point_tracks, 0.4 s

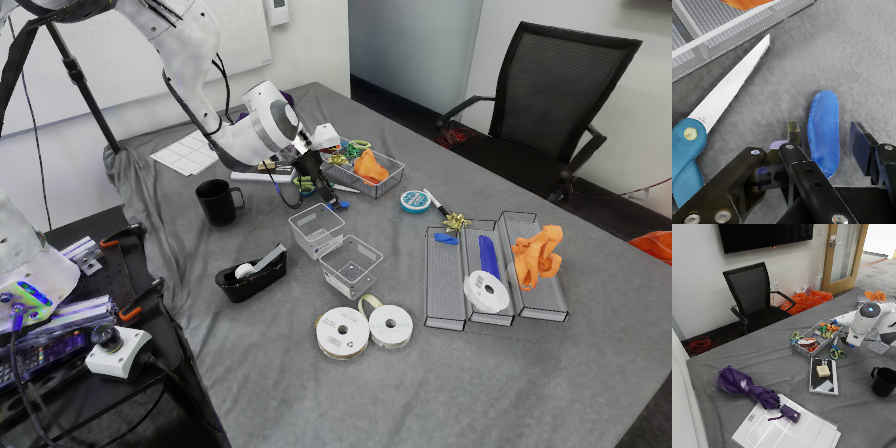R -3 -62 961, 52 70 49, 15 49 -86, 42. Camera 624, -5 -74 -68
0: (310.3, 166.7, 0.903)
1: (333.4, 196.3, 0.988)
2: (336.8, 206.2, 0.935)

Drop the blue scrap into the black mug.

0: (309.8, 166.4, 0.901)
1: (334.1, 199.3, 0.968)
2: (335.2, 202.5, 0.951)
